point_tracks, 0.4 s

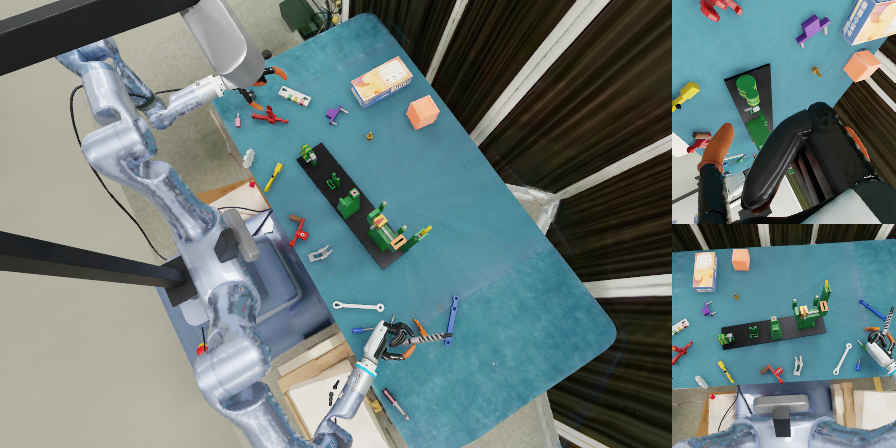R 211 316 903, 89 24 39, 0 -85 53, 18, tips -35 95 111, -58 112 138, -43 77 79, -57 76 66, -73 78 56. L -186 -379 967, 71 46 54, 67 -66 -33, 101, tips 20 67 139, 30 160 140, 30 83 80, 44 81 69, 59 84 56. Camera 1051, 0 -24 -97
0: (376.4, 336.0, 0.856)
1: (414.8, 348.1, 0.892)
2: (413.0, 333.5, 0.913)
3: (-0.035, 0.095, 0.111)
4: (-0.058, 0.112, 0.138)
5: (-0.043, 0.077, 0.079)
6: (-0.057, 0.076, 0.066)
7: (-0.073, 0.078, 0.056)
10: (235.6, 63.7, 0.903)
11: (284.7, 76.5, 0.947)
12: (259.2, 109.4, 0.987)
13: (0.020, 0.067, 0.139)
14: (0.030, 0.160, 0.140)
15: (0.030, 0.083, 0.080)
16: (0.044, 0.081, 0.069)
17: (0.059, 0.084, 0.056)

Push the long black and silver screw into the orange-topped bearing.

0: (373.9, 333.4, 0.864)
1: (417.1, 336.2, 0.887)
2: (415.1, 329.0, 0.900)
10: (235.6, 63.8, 0.903)
11: (284.7, 76.6, 0.948)
12: (259.1, 109.5, 0.987)
